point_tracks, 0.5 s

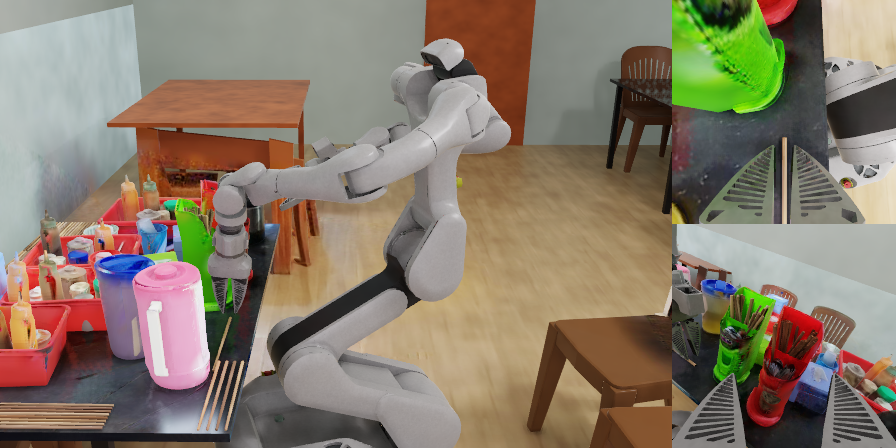R -172 -86 2067, -89 44 -13, -40 -59 70, 119. L -267 209 1838, -9 84 54, 100 9 3, 21. Base. Camera 871, 0 -94 -34
0: (312.9, 175.4, 2.083)
1: (283.5, 207.9, 2.018)
2: (266.7, 180.1, 2.116)
10: (230.2, 268.9, 1.773)
11: (237.9, 307.9, 1.839)
12: (221.5, 306.5, 1.838)
base: (0.000, 0.000, 0.000)

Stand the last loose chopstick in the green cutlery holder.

10: (231.7, 269.5, 1.777)
11: (239.6, 308.2, 1.844)
12: (223.4, 306.9, 1.843)
